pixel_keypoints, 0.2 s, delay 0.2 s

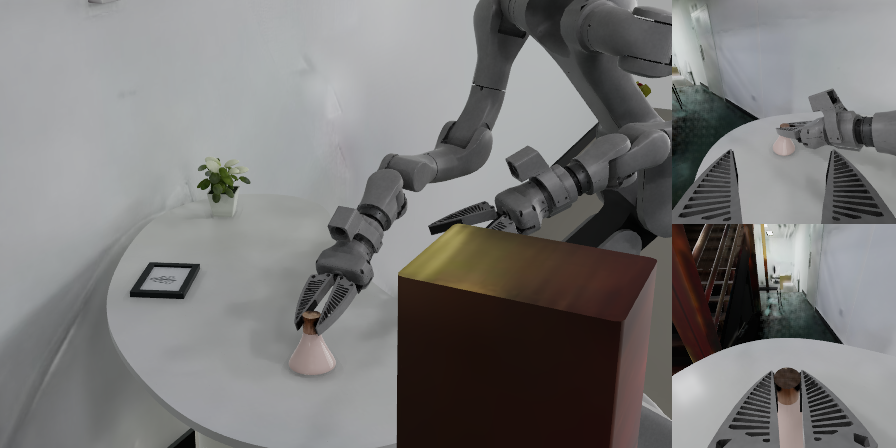R -44 169 1645, -42 68 -60, -88 -16 44, 32. L 198 32 1670, -89 44 -14, -31 -35 88, 119. Camera 832, 0 -93 -36

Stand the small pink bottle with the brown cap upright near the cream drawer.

R504573500495654497455640504
